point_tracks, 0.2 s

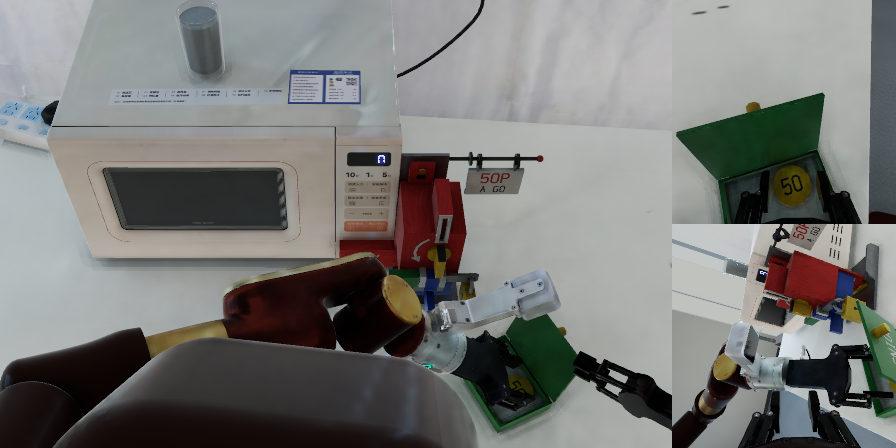R 276 158 861, -78 -41 47, 29 43 85, 27. L 233 199 1002, 72 36 60, 13 77 -63, 46. Camera 939, 0 -63 -78
0: (695.6, 425.3, 0.805)
1: (586.3, 361.8, 0.841)
2: (586.8, 373.6, 0.881)
10: (460.1, 355.2, 0.930)
11: (525.6, 403.2, 0.981)
12: (511.2, 357.3, 1.023)

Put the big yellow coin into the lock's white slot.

0: (695.6, 425.4, 0.805)
1: (586.4, 362.0, 0.842)
2: (586.9, 373.5, 0.881)
10: (459.6, 358.1, 0.936)
11: (524.7, 405.8, 0.987)
12: (510.3, 359.9, 1.028)
